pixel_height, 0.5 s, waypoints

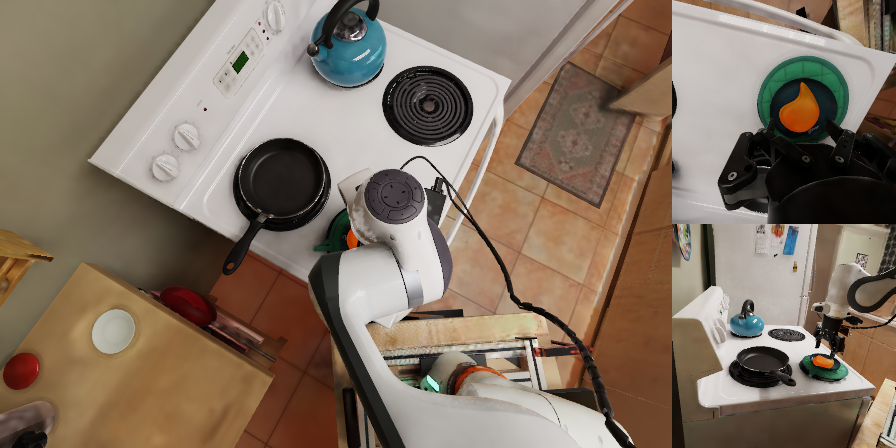R 76 679 132, 1 100 6, -31 6 -95, 89. Camera 749, 1 97 22, 100 -1 0

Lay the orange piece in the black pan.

R368237072497500501501
